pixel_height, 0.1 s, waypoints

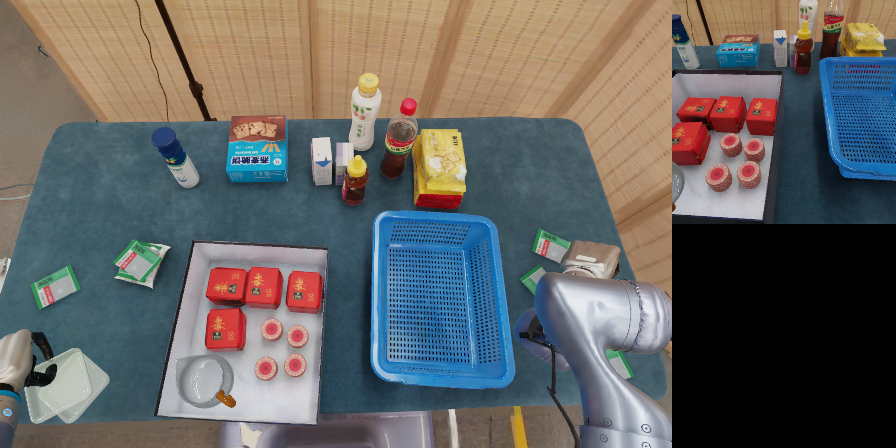R 510 761 228, 14 99 -9, 45 2 89, 53, tips -20 86 121, -36 130 136, -34 80 85, -48 80 71, -62 79 58. L -495 750 67, 12 99 6, -49 1 87, 8, tips -9 95 108, 8 109 137, 19 78 94, 34 77 79, 51 79 68. Camera 831, 2 91 42, 100 -2 0

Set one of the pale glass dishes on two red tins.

R578281070500500501505t500500499i500499500 L056358096501511500492m500500500
